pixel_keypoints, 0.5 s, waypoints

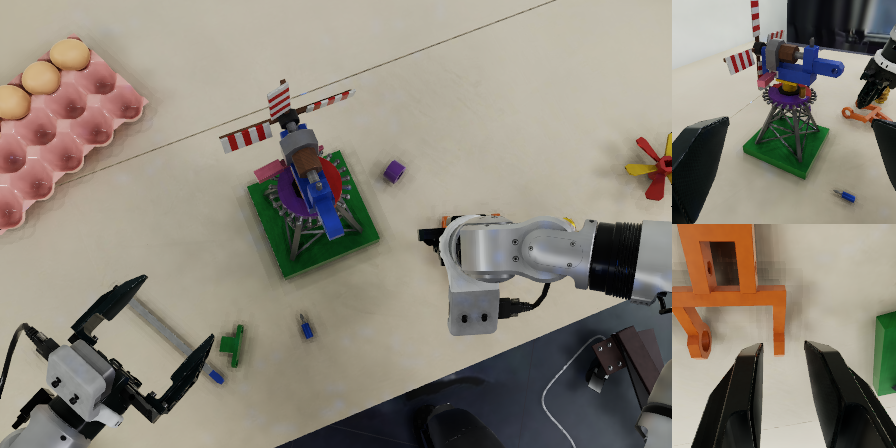R 135 23 796, -1 1 100, -100 6 -2, 23. L -150 82 637, 64 -72 27, 77 61 -18, 81. Camera 829, 0 -28 -96

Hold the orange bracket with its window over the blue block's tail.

R639536512634533510601535510 L239791500379690499295581501
